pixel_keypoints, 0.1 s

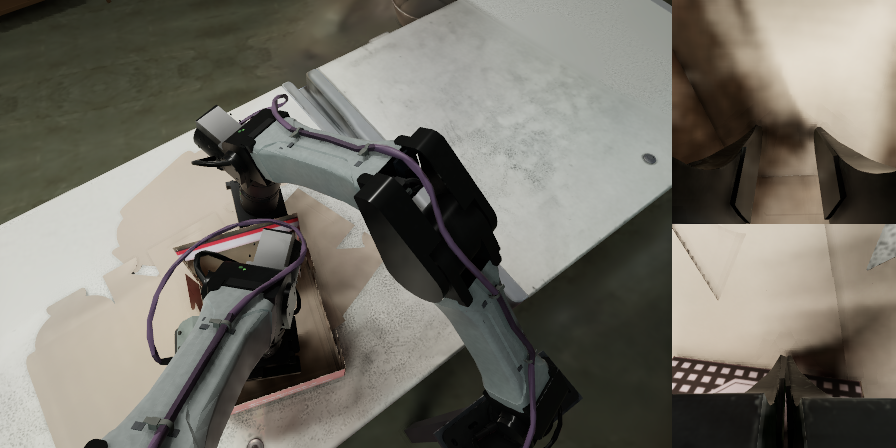R -124 32 728, -18 41 89, 94 -18 28, 0. L -82 189 651, -18 49 85, -18 -87 46, 43. Camera 685, 0 -46 -89

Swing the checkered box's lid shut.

R427488500419538498431534499 L452658506444663504449725502
